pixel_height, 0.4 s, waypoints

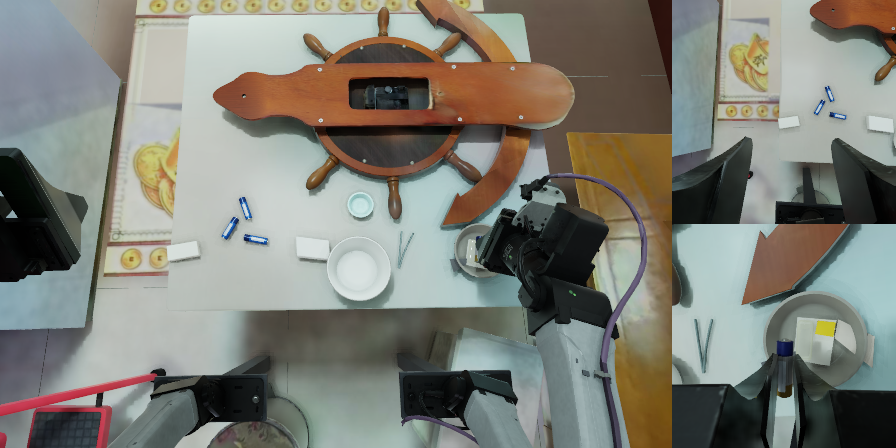R 276 673 127, -3 79 61, 97 17 -17, 12. L -273 334 99, -7 61 79, 100 8 3, 63. Camera 768, 1 97 23, 100 -1 0

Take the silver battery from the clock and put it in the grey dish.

R483240085507500500495 L036203434500500500501
